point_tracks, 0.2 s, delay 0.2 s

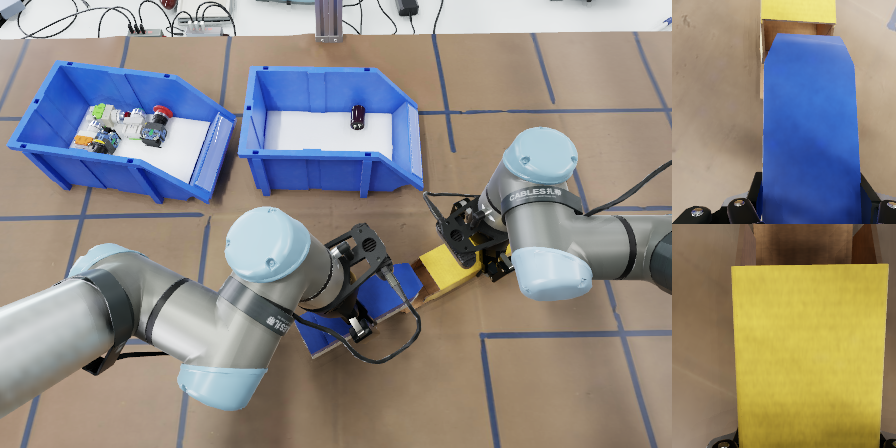R 238 58 806, -1 44 90, -47 -79 39, 68. L 37 131 705, 35 36 86, 47 73 -49, 63. Camera 771, 0 -44 -90
0: (490.7, 227.3, 0.698)
1: (484.3, 277.3, 0.789)
2: (455.3, 236.7, 0.823)
10: (331.9, 290.1, 0.602)
11: (373.1, 330.4, 0.685)
12: (347.1, 286.6, 0.726)

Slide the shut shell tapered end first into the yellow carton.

0: (490.7, 227.2, 0.698)
1: (481.2, 272.8, 0.792)
2: (458.3, 240.9, 0.819)
10: (333.5, 292.9, 0.618)
11: (371.1, 327.5, 0.705)
12: (350.5, 292.8, 0.738)
